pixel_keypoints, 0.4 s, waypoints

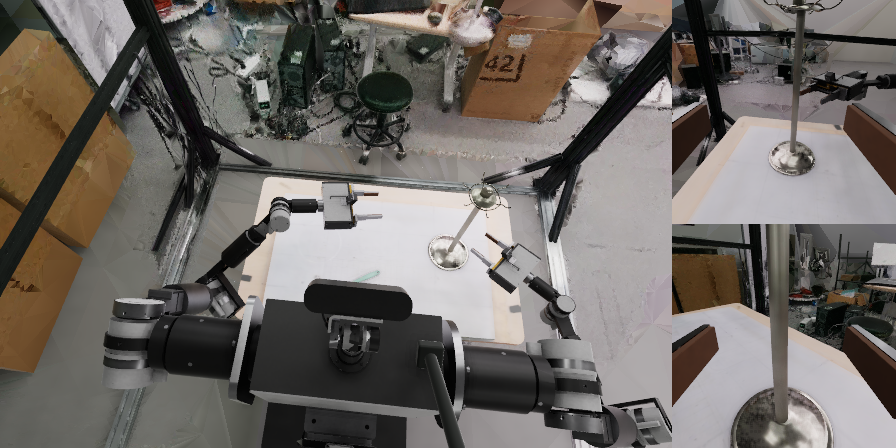R 476 65 1286, -69 -60 39, 72 -61 34, 74. L 123 -58 1206, 99 -2 13, 8 88 -47, 74. Camera 1352, 2 -47 -88

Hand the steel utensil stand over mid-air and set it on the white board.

R679568497637547496656517498 L501472500542494498538450502
